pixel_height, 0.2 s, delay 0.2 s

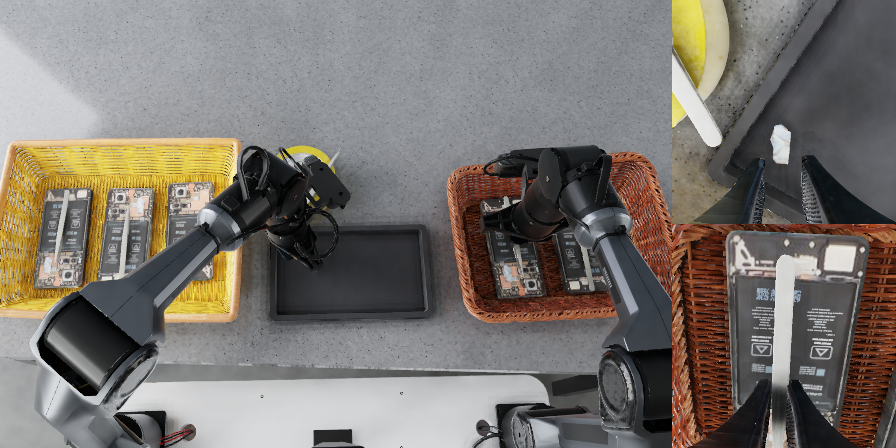R 281 807 286, -2 100 -1, 100 2 9, 8. L -57 819 280, 3 100 4, 59 1 -81, 21. Camera 861, 1 94 35, 100 -1 0

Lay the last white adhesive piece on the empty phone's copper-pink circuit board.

R517231055504499500495 L293242048502501499501
